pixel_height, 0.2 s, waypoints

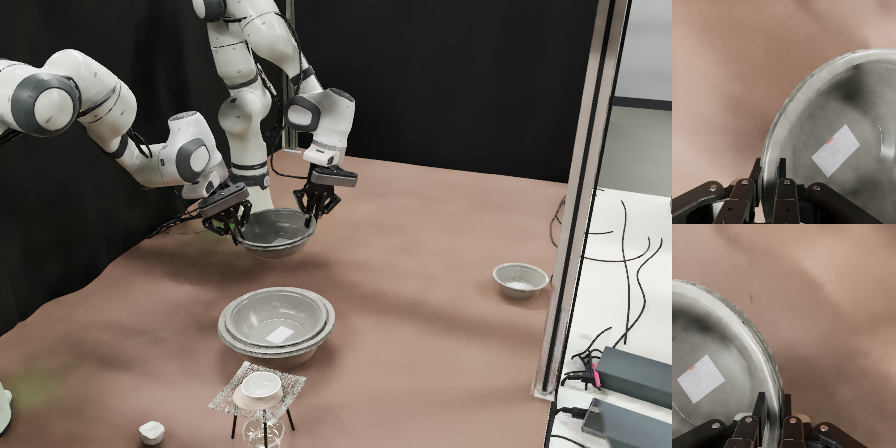R -251 738 1471, 27 95 12, -88 30 -37, 15. L -67 732 1549, -24 96 -13, -89 -27 -36, 15. Camera 860, 0 43 90, 100 0 0

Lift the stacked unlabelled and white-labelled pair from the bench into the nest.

R236234139499500501485 L310222137502500505485
